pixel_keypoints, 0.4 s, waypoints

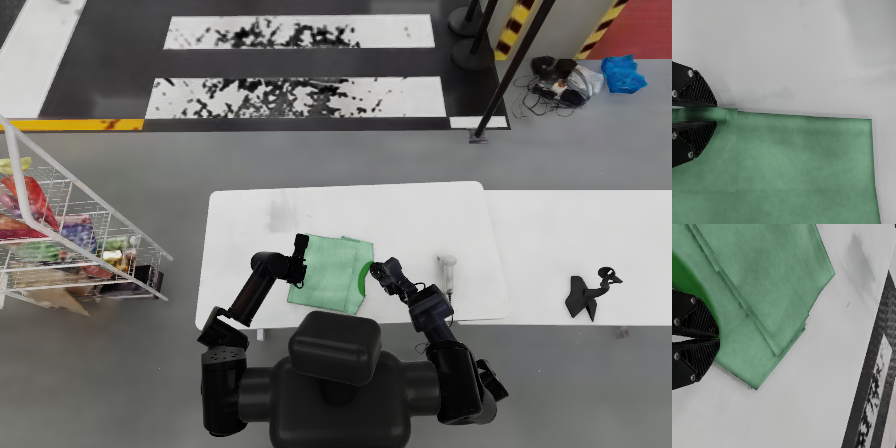R 149 168 1410, -44 -30 85, 81 -54 23, 0. L -162 188 1433, -11 17 98, 97 22 7, 12. Camera 1405, -1 -41 -91

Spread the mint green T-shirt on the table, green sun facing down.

R555584500536567500540562500 L459568492462571492457569493
